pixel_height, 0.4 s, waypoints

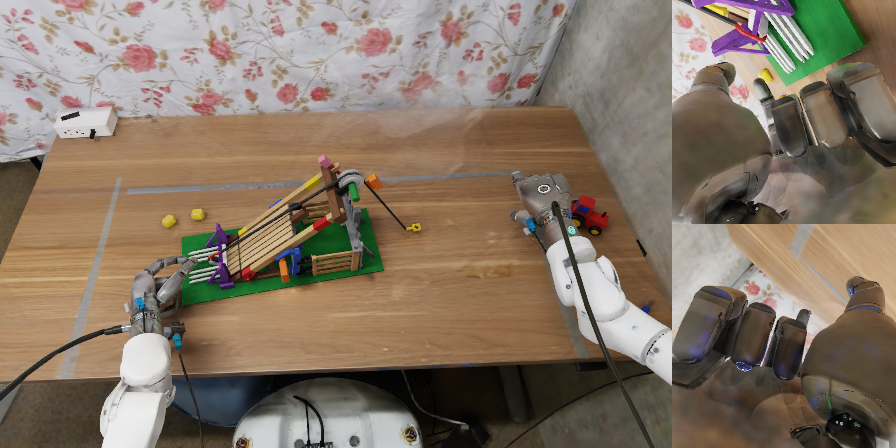R 403 789 605, 19 83 53, -12 55 -83, 49, tips -50 -135 242, -46 -194 242, -19 -148 138, 2 -149 134, 22 -157 126. L -306 817 467, 60 37 70, -75 56 35, 22, tips -70 153 225, -69 183 225, -35 155 127, -17 158 124, 2 165 116. Camera 896, 0 83 56, 100 0 0

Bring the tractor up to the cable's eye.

R571197101464520529502t500500500i500500500m500500500r500500500l500500500 L189260078500500500501t500500500i500500500
